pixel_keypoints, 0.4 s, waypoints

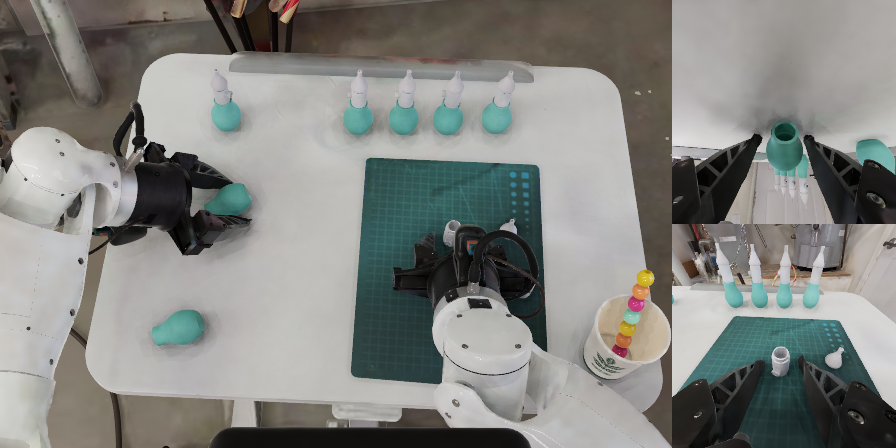R 138 13 953, 2 -48 88, 100 1 -1, 41. L -123 -29 974, 69 4 73, -41 -80 44, 57. Camera 855, -2 -49 -87

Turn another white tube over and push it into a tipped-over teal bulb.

R628599500607516500624517500 L316454500395446491405482509
